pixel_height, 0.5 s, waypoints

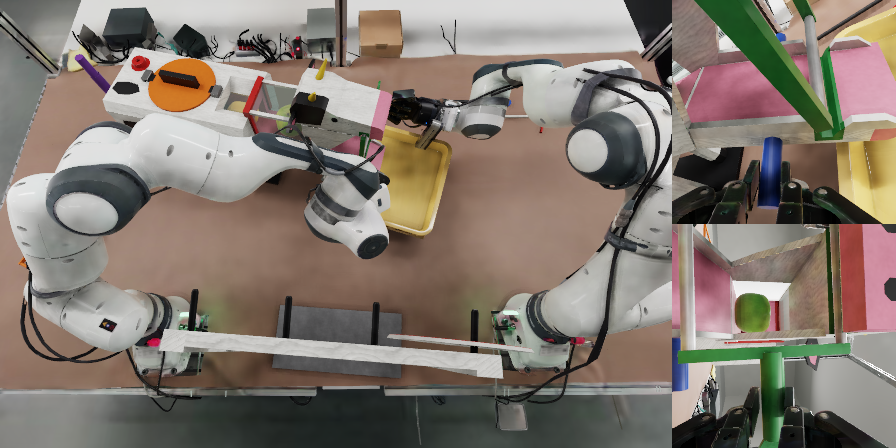R 103 762 650, -97 -21 8, 21 -98 -6, 21. L -8 854 471, -20 59 78, 84 51 -18, 18. Camera 1040, -2 94 35, 100 2 0

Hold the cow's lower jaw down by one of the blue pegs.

R379102282497499499479 L340174193488501484482
